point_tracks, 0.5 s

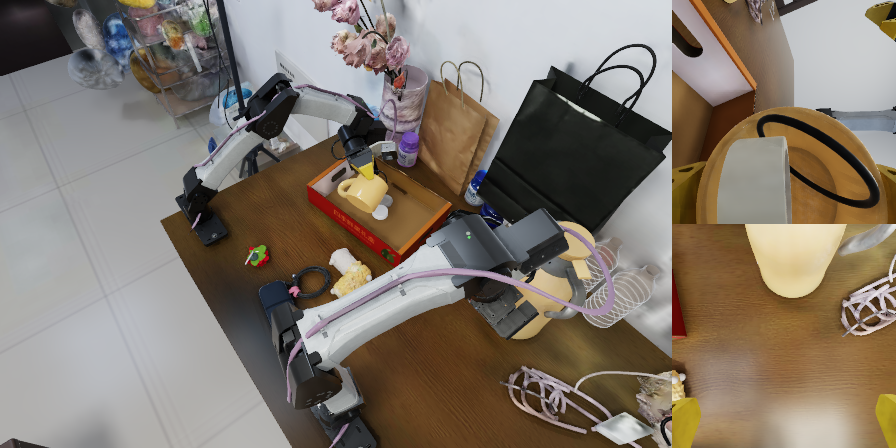R 246 112 660, 36 30 88, 57 68 -47, 94. L 92 -101 1024, 33 83 -46, -24 -39 -89, 82. Camera 909, 0 -59 -81
0: (483.8, 279.1, 0.555)
1: (461.6, 267.0, 0.687)
2: (513.3, 320.3, 0.634)
10: (355.7, 148.9, 1.078)
11: (369.0, 173.9, 0.978)
12: (375.6, 193.2, 1.069)

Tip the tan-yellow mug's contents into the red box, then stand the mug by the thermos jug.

0: (483.9, 277.8, 0.556)
1: (461.9, 266.4, 0.688)
2: (511.8, 317.4, 0.638)
10: (356.2, 149.3, 1.079)
11: (369.7, 176.2, 0.986)
12: (375.5, 192.4, 1.064)
